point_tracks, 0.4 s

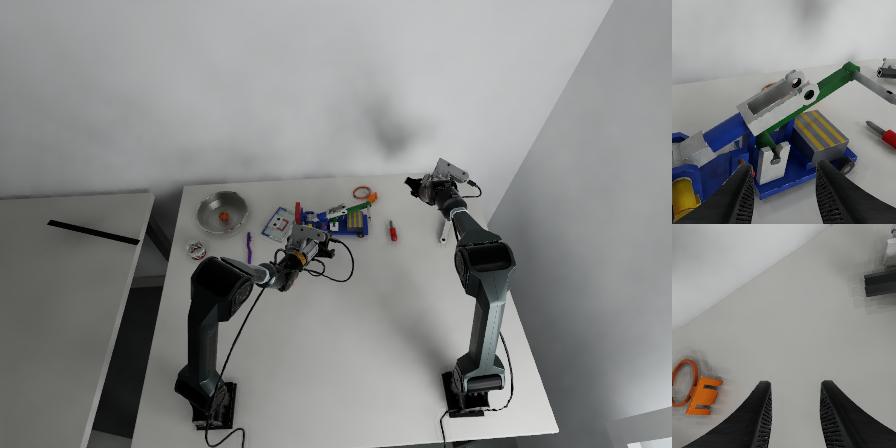R 257 -95 1165, -5 -7 100, 88 47 8, 30. L -39 29 1118, 47 -51 72, 88 27 -38, 37. Camera 1029, -1 -57 -82
0: (432.8, 192.2, 1.045)
1: (413.6, 188.7, 1.163)
2: (427.7, 196.6, 1.167)
10: (300.5, 257.4, 1.032)
11: (331.3, 236.6, 1.107)
12: (314.2, 231.1, 1.129)

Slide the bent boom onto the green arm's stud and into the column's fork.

0: (455.2, 194.9, 1.079)
1: (440.4, 201.5, 1.201)
2: (455.8, 206.5, 1.193)
10: (301.8, 256.8, 1.031)
11: (332.9, 236.3, 1.106)
12: (315.8, 230.5, 1.128)
